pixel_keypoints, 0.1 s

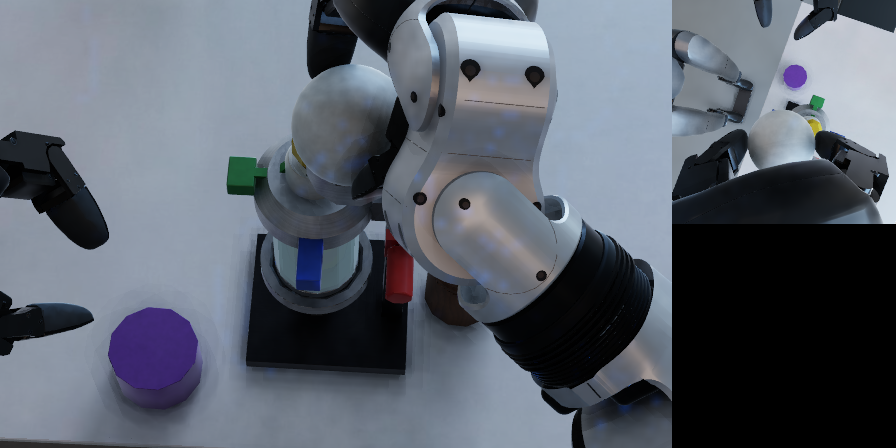R 6 -51 671, -35 54 77, -30 -84 46, 58, tips -17 40 128, -19 109 126, -50 35 57. L -134 25 717, 71 39 58, 9 -88 47, 36, tips 7 57 126, 9 101 133, 44 38 56. Camera 863, 0 -46 -89

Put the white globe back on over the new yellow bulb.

R567089537486318545460238514t500500500 L094430500256495502235650498t500501500i500499500
